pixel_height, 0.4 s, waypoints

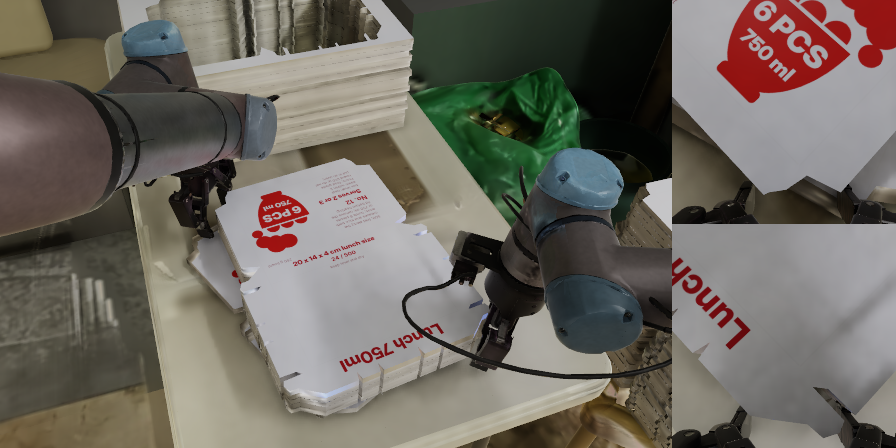R 200 715 490, -14 99 5, 35 0 94, 70. L -190 713 722, 14 99 -6, -35 0 -94, 69. Camera 734, 0 71 71, 100 0 0

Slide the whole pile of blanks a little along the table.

R495298021500432493499 L176248022501432507501
